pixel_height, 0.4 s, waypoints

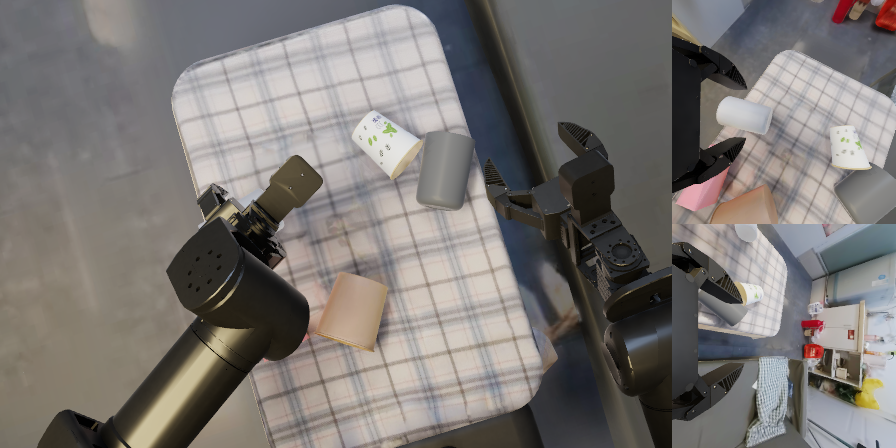R 231 994 193, -35 57 75, 90 -3 44, 94. L -125 1075 97, -6 97 24, 71 21 -67, 82. Camera 1169, 0 100 9, 100 0 0

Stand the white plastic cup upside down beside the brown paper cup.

L255217079479522513499
